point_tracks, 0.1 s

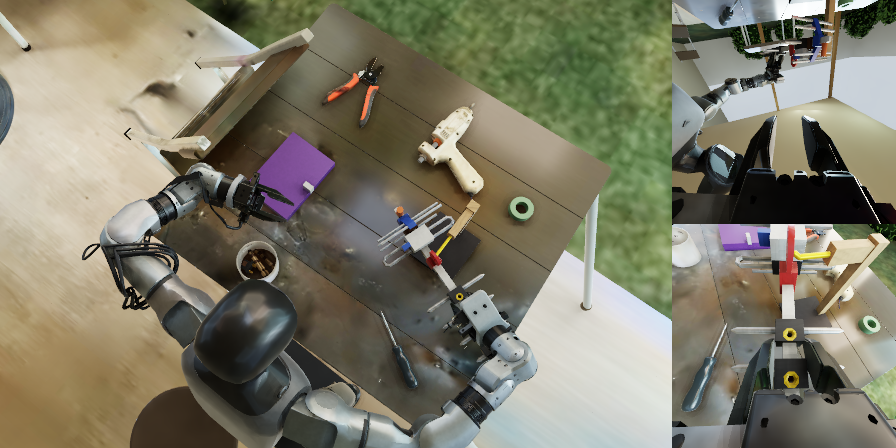R 242 149 1111, -36 -46 81, 84 -54 6, 30. L -95 -25 1090, 93 34 -12, 36 -93 11, 28. Camera 1237, -1 -29 -96
0: (499.3, 341.3, 1.014)
1: (451.7, 309.2, 1.110)
2: (473.3, 294.7, 1.112)
10: (227.1, 189.1, 1.104)
11: (289.9, 198.8, 1.092)
12: (280.6, 222.4, 1.087)

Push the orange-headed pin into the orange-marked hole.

0: (498.2, 341.1, 1.016)
1: (457.0, 304.9, 1.112)
2: (465.6, 299.2, 1.114)
10: (227.1, 189.0, 1.104)
11: (290.0, 198.7, 1.092)
12: (280.6, 222.5, 1.087)
